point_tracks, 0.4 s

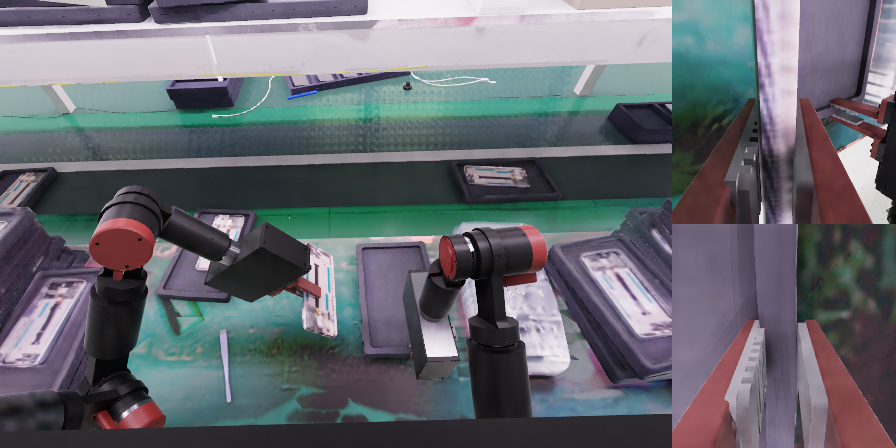R 144 226 578, 4 65 76, 2 76 -65, 11. L -43 118 552, 67 47 57, 74 -45 -50, 8. Base. Head 0 50. Camera 627, -3 -65 -76
0: (427.4, 321.6, 0.487)
1: (414.3, 340.7, 0.588)
2: (417.4, 358.0, 0.568)
10: (254.5, 264.5, 0.483)
11: (317.1, 289.3, 0.545)
12: (305.7, 294.8, 0.559)
base: (0.000, 0.000, 0.000)
head: (0.000, 0.871)

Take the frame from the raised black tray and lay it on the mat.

0: (426.8, 323.2, 0.494)
1: (413.1, 337.8, 0.600)
2: (417.6, 363.3, 0.570)
10: (257.3, 271.8, 0.500)
11: (316.8, 295.3, 0.563)
12: (308.3, 299.3, 0.574)
